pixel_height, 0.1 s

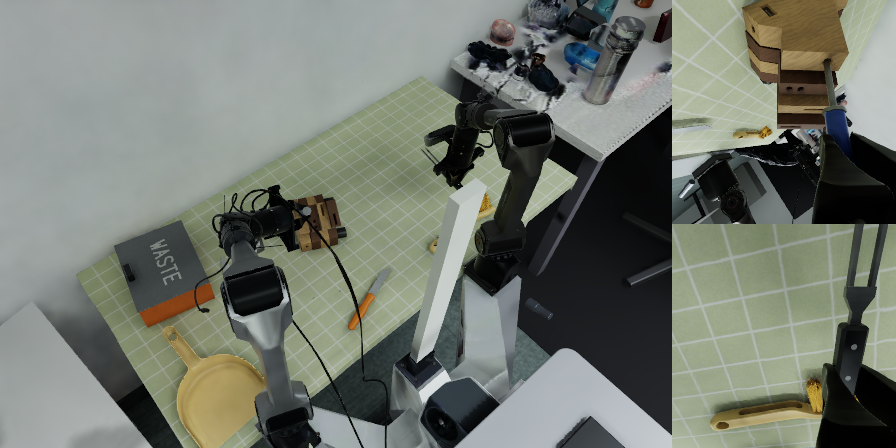R 309 1075 971, -1 100 0, 87 1 49, 18. L -75 971 775, 54 54 64, -30 -58 75, 16. Camera 1147, 0 79 61, 100 0 0

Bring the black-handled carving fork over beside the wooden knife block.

R446183083500511499486 L302213170500501500484
